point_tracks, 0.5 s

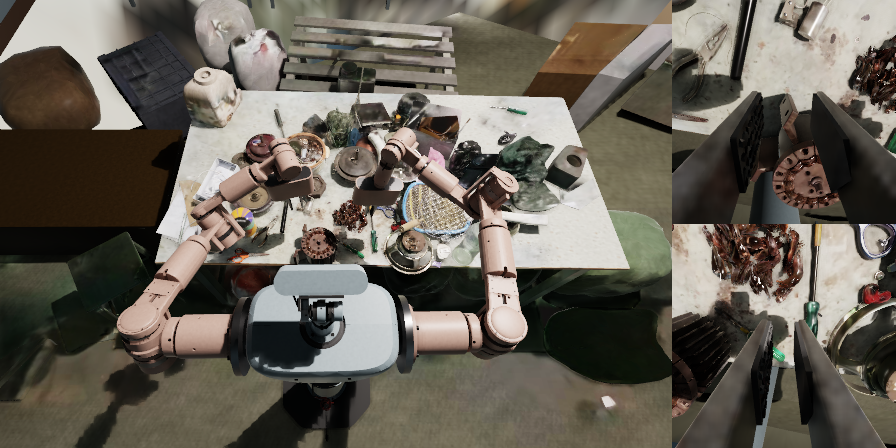R 118 -42 1285, -11 46 88, 99 0 12, 13. L -141 -69 1273, 5 43 90, 97 -24 7, 30. Camera 1279, 2 -47 -89
0: (375.7, 194.3, 1.179)
1: (364.4, 212.3, 1.283)
2: (373.3, 212.3, 1.286)
10: (291.0, 186.7, 1.165)
11: (303.3, 202.9, 1.275)
12: (289.5, 206.2, 1.272)

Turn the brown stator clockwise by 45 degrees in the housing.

0: (375.7, 194.3, 1.179)
1: (364.5, 212.3, 1.283)
2: (373.2, 212.3, 1.286)
10: (314.4, 213.1, 1.124)
11: (323.0, 227.7, 1.234)
12: (309.3, 232.4, 1.226)
